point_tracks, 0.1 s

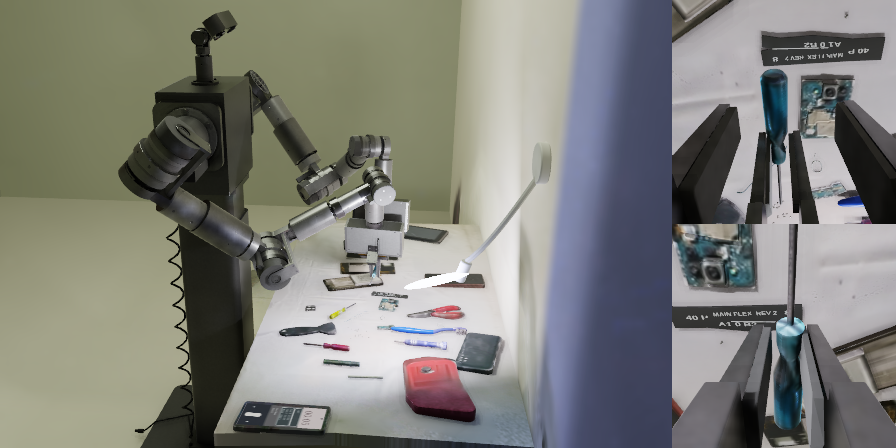R 106 130 1926, 4 82 56, -98 -9 19, 11. L 119 85 1952, -3 98 21, 97 8 -21, 37. Camera 869, 0 -94 -34
0: (374.5, 236.0, 1.858)
1: (380.5, 272.5, 1.923)
2: (369.3, 271.3, 1.929)
10: (381.2, 212.0, 1.927)
11: (389.6, 255.6, 1.946)
12: (369.0, 253.7, 1.959)

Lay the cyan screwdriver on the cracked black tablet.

0: (375.4, 236.4, 1.856)
1: (379.4, 272.8, 1.921)
2: (372.2, 272.1, 1.925)
10: (381.2, 212.0, 1.928)
11: (389.4, 255.5, 1.946)
12: (369.2, 253.8, 1.959)
